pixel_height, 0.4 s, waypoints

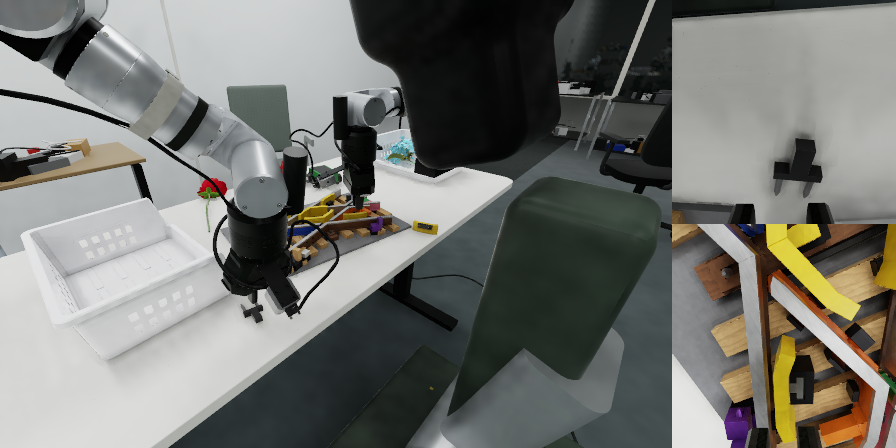R 62 361 781, 0 100 0, -23 0 97, 16. L -140 381 448, -12 98 15, -75 1 -66, 28. Camera 447, 0 48 88, 100 0 0

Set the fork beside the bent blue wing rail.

R359204086500500500499 L256301057502515502502
